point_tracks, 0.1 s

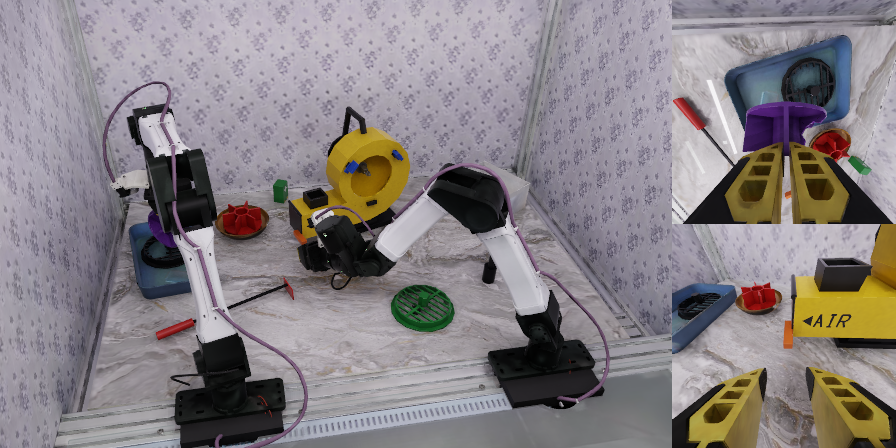R -52 55 1397, -46 -14 88, 87 -29 41, 38. L -377 -28 1341, -9 71 70, -8 -70 71, 4. Camera 941, 0 -81 -58
0: (337.4, 257.3, 1.291)
1: (302.5, 251.4, 1.385)
2: (324.4, 244.0, 1.408)
10: (161.1, 170.0, 1.257)
11: (167.5, 207.9, 1.349)
12: (166.3, 215.3, 1.333)

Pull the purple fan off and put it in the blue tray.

0: (337.3, 257.2, 1.291)
1: (302.5, 251.3, 1.385)
2: (324.3, 243.9, 1.408)
10: (161.3, 176.2, 1.260)
11: (168.4, 218.0, 1.343)
12: (167.3, 223.7, 1.328)
